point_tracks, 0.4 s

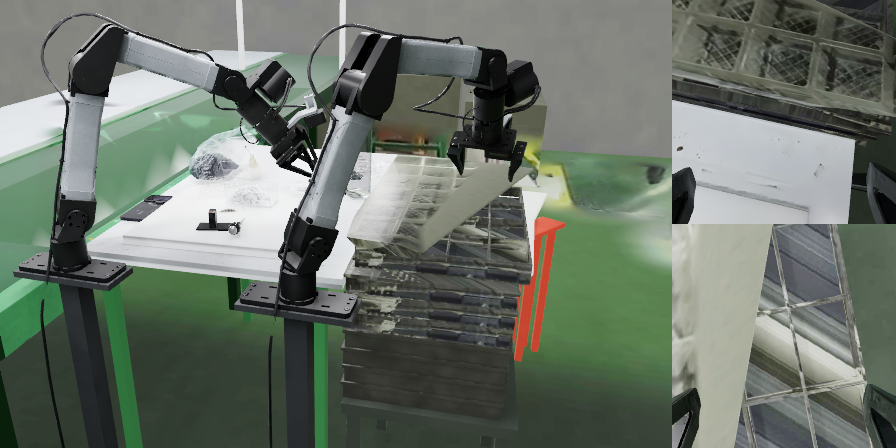R 306 -108 1259, 14 71 69, 92 17 -36, 98. L -49 -123 1293, 70 65 28, 2 37 -93, 98. Camera 552, 1 -93 -37
0: (487.9, 123.1, 1.176)
1: (457.5, 167.4, 1.280)
2: (515.5, 175.4, 1.238)
10: (270.6, 125.2, 1.260)
11: (312.1, 173.5, 1.238)
12: (312.8, 157.6, 1.348)

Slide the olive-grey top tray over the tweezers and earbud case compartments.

0: (488.6, 123.8, 1.177)
1: (458.8, 168.4, 1.281)
2: (516.9, 176.0, 1.238)
10: (270.5, 125.2, 1.260)
11: (312.0, 173.5, 1.238)
12: (312.7, 157.6, 1.348)
